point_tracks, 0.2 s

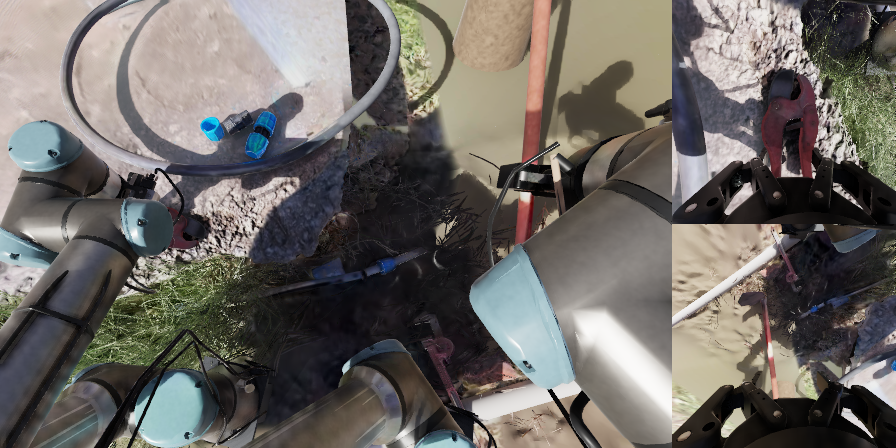R 277 -49 452, 21 -8 97, -97 -16 20, 88. L -419 -5 770, -7 33 94, -22 91 -34, 70. Camera 1033, -11 -41 -90
0: (599.8, 183.4, 0.335)
1: (598.6, 192.0, 0.441)
2: (507.1, 180.5, 0.463)
10: (115.6, 199.8, 0.657)
11: (135.7, 240.9, 0.755)
12: (152.4, 203.0, 0.785)

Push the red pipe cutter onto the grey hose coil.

10: (89.8, 181.7, 0.598)
11: (119.6, 219.2, 0.703)
12: (130.0, 196.9, 0.720)
